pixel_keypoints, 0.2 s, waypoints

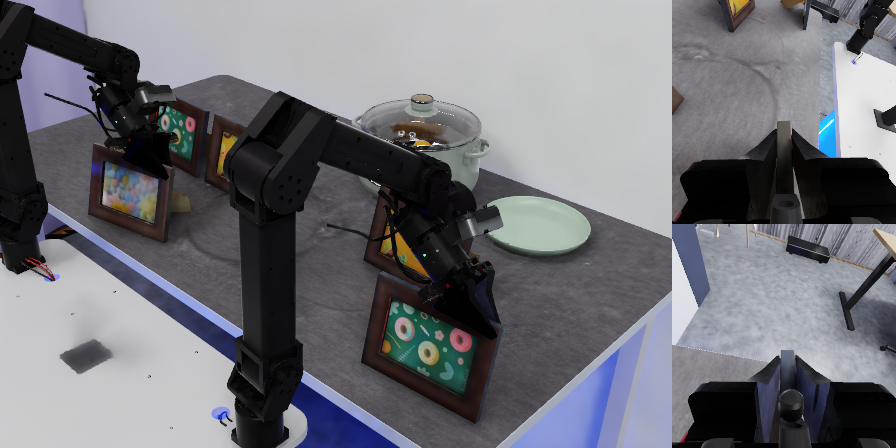R 199 135 1041, 54 80 -27, -62 16 -76, 13. L -301 -90 1435, 60 77 -21, -51 16 -84, 12. Camera 772, 1 -86 -50

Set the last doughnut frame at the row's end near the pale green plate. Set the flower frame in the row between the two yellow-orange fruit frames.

R603532494660641489653648499 L295339495328416499335414492
